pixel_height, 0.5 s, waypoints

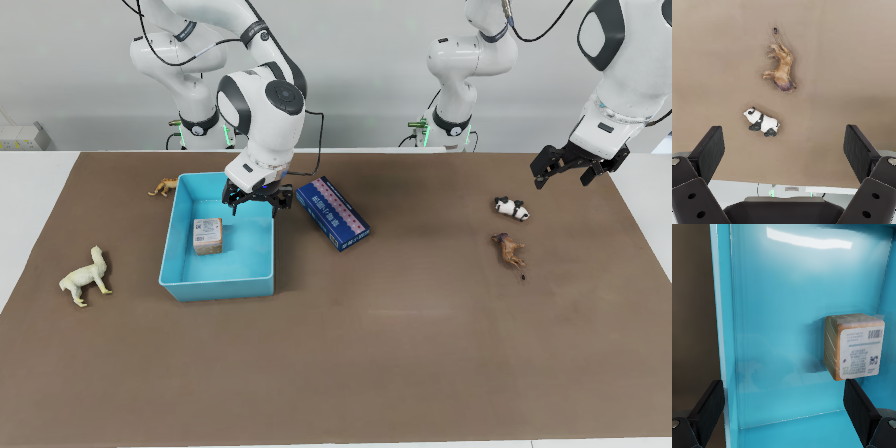R -173 747 566, -28 96 -1, -95 -28 -13, 88. L 450 571 518, 4 99 9, -100 5 -6, 88. Camera 873, 2 81 59, 100 -3 0

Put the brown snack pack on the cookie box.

R216217114497498499500
